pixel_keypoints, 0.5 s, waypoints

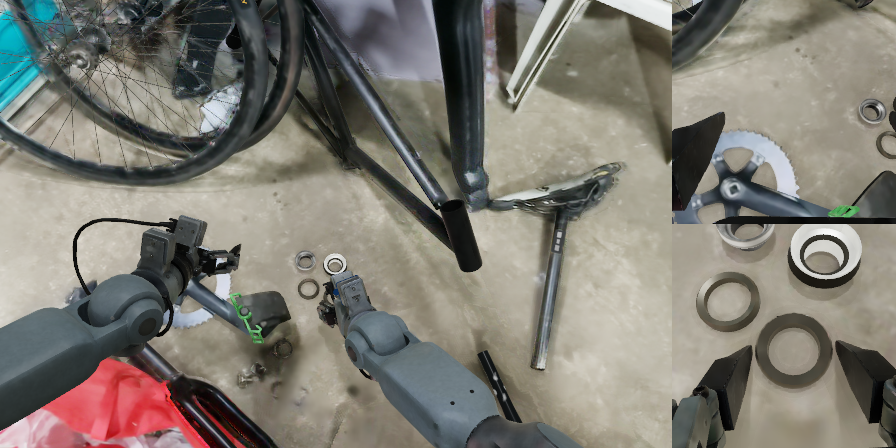R 0 154 1259, -22 -12 97, 93 -32 18, 57. L -219 25 1093, 22 -31 93, 96 26 -14, 101. Camera 1196, 0 -47 -88

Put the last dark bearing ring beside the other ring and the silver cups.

R513632499481621498517600499 L350557500412535500348507500
